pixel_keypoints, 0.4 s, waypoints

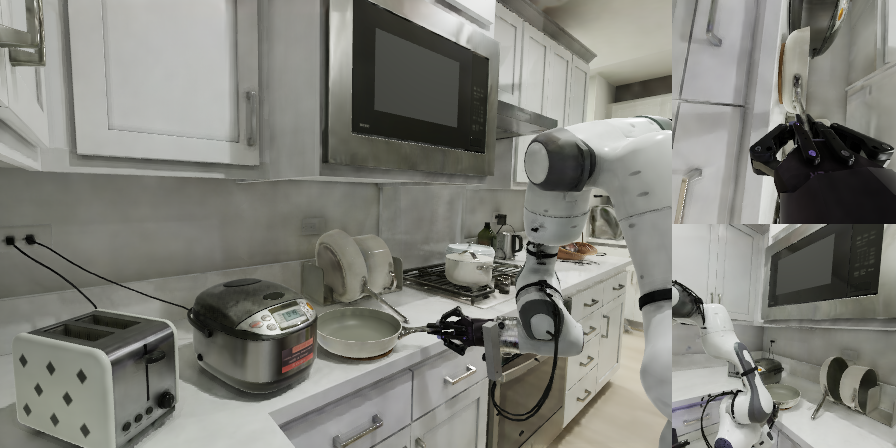R 273 299 930, -87 9 48, -14 -99 -7, 12. Camera 440, 1 -100 -9

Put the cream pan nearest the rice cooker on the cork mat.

R641660496596661496595651498
